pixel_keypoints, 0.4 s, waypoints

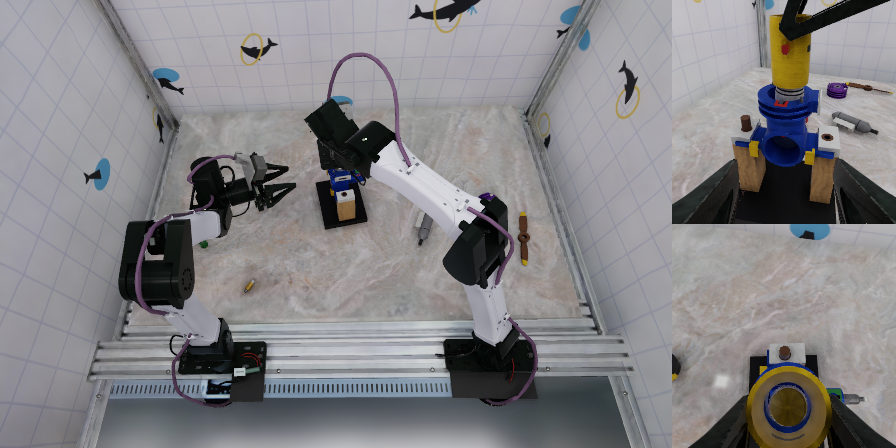R 8 -172 892, -9 -25 97, 98 -17 5, 39. L -116 -110 928, 93 -30 21, 37 80 -47, 50. Camera 945, -4 -49 -87

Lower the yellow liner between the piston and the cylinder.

R509395507493391506514387506 L402453500456446502447417498
